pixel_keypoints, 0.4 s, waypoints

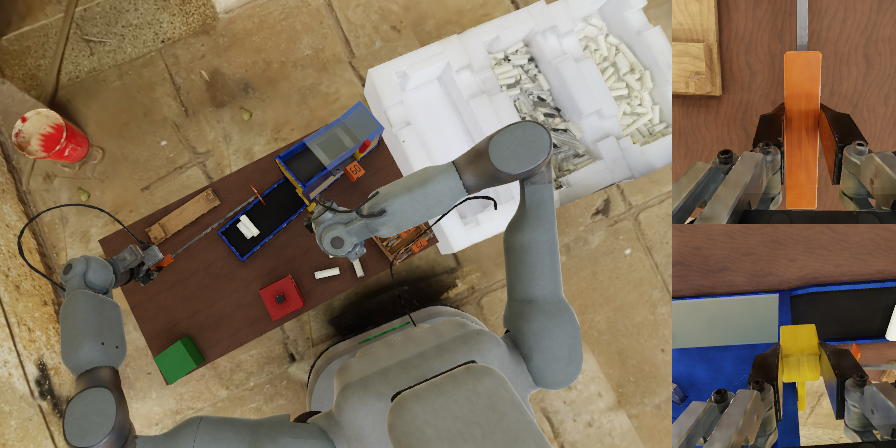R -54 -35 1143, -22 -17 96, -76 65 -6, 24. L -498 115 1243, 13 -1 99, 59 80 -8, 20. Camera 1493, 0 -9 -100

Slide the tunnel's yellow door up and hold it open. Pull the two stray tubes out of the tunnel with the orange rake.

R488491500483476499476484501 L297525501324528502321519501
